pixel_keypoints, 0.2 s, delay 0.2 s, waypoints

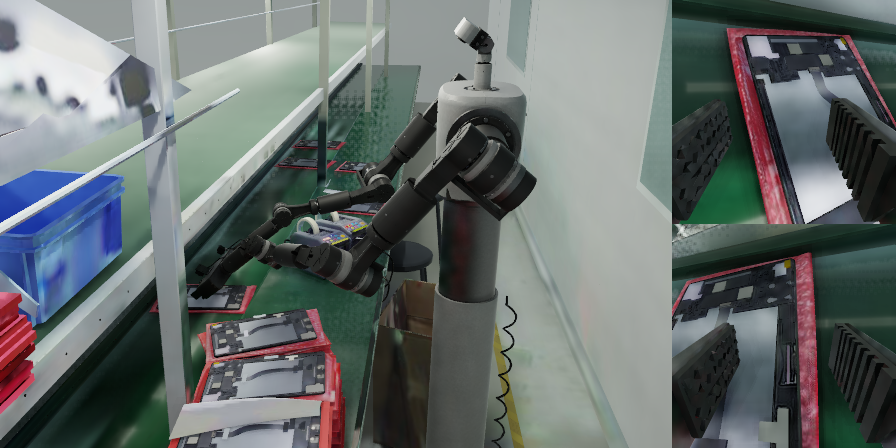R -392 152 2138, -80 60 5, 0 -8 100, 48. L -399 191 1962, -64 47 61, 30 -57 76, 49. Camera 930, 0 -94 -34

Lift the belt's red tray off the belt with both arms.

R408537500377573502381568498 L387572503370587501360607505
